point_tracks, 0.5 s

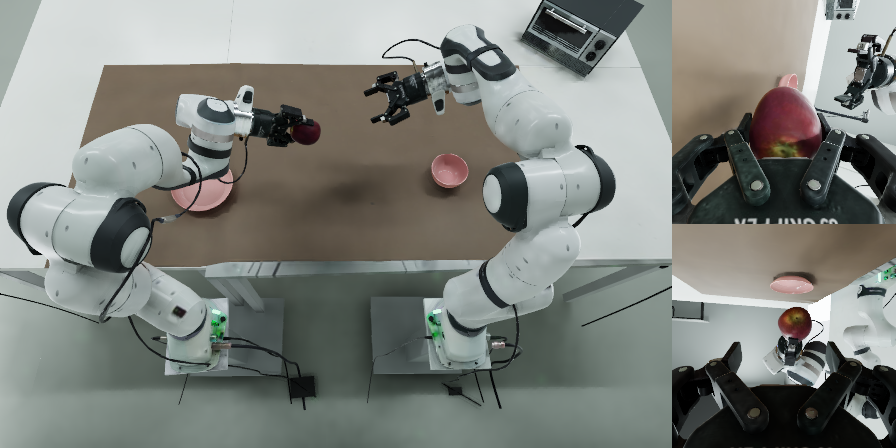R 89 -328 1114, -91 29 29, 18 92 -34, 87. L -83 -264 1126, 88 4 47, 43 -48 -77, 69. Camera 1156, 2 -39 -92
0: (408.6, 91.4, 1.080)
1: (363.6, 92.3, 1.132)
2: (371.6, 123.6, 1.096)
10: (266.1, 124.7, 1.070)
11: (312.8, 120.9, 1.092)
12: (301.1, 141.5, 1.160)

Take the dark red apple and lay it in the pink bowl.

0: (394.6, 100.9, 1.085)
1: (351.1, 97.9, 1.138)
2: (354.9, 128.5, 1.096)
10: (286.3, 115.4, 1.100)
11: (329.6, 117.3, 1.123)
12: (323.8, 127.6, 1.164)
